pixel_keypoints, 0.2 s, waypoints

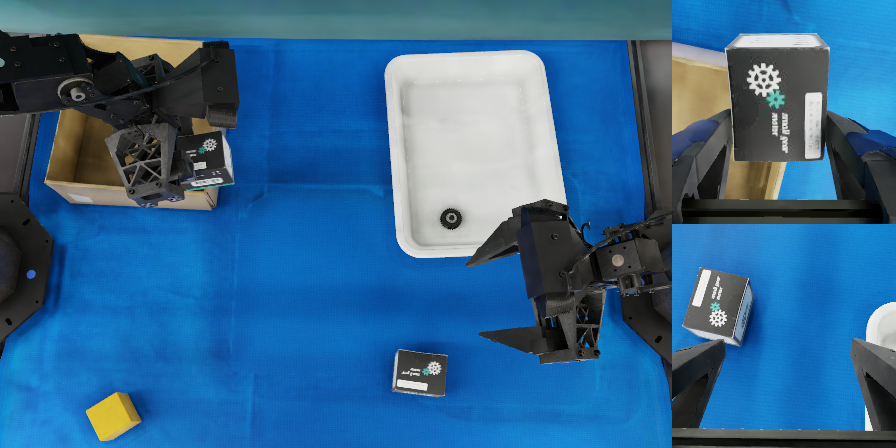R 157 76 644, -65 28 70, -9 -95 29, 70. L -169 -77 705, 26 25 93, 14 95 -29, 47. Camera 801, -1 -30 -95

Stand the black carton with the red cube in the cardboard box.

R758569500657669501643549499 L266320516330424515327352513
